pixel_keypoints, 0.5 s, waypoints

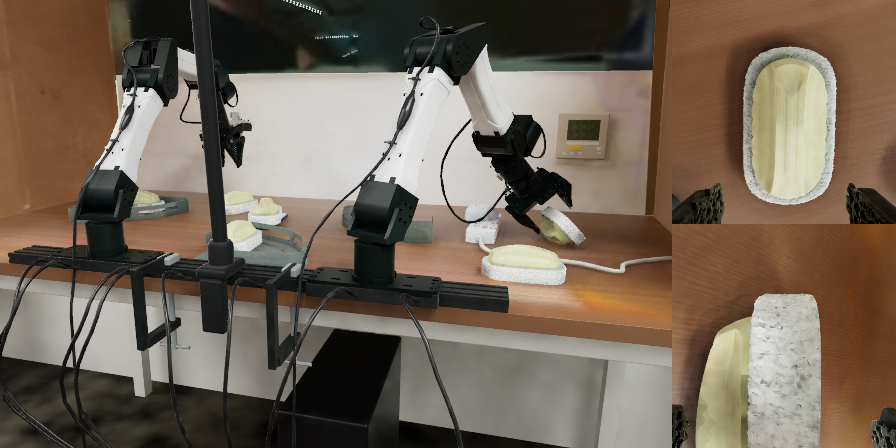R 463 -20 1127, 67 60 44, 73 -66 -20, 75. L -287 -170 1416, 18 85 49, 85 12 -51, 51. Camera 288, 0 -97 -22

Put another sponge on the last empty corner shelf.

R685433500706493495720477506 L382344500406408499384406501
